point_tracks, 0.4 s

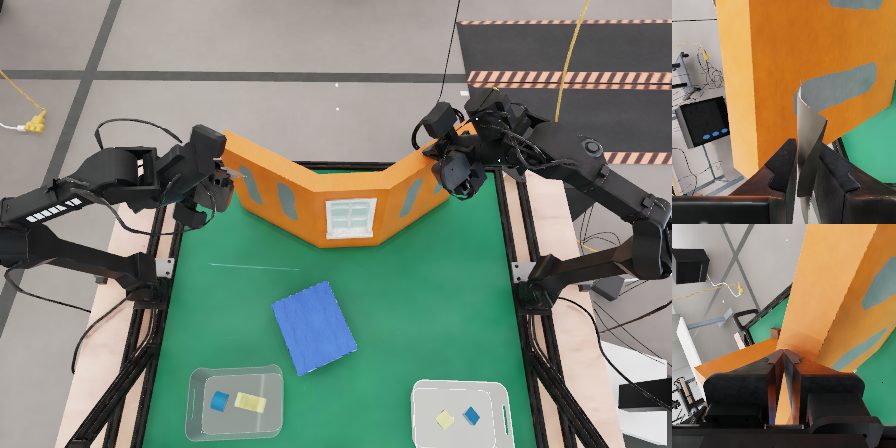R 187 -147 859, -57 -11 81, 55 69 48, 0. L -227 -101 835, 34 -25 91, -34 86 37, 7. Camera 1023, -1 -42 -91
0: (478.7, 149.4, 0.761)
1: (426.3, 147.5, 0.854)
2: (430.6, 155.1, 0.864)
10: (179.3, 183.0, 0.727)
11: (218.8, 178.9, 0.840)
12: (222.1, 166.6, 0.830)

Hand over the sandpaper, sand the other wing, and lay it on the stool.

0: (478.7, 149.3, 0.761)
1: (426.3, 147.5, 0.854)
2: (430.7, 155.1, 0.864)
10: (202.4, 209.2, 0.738)
11: (243.6, 214.1, 0.848)
12: (250.1, 207.1, 0.841)
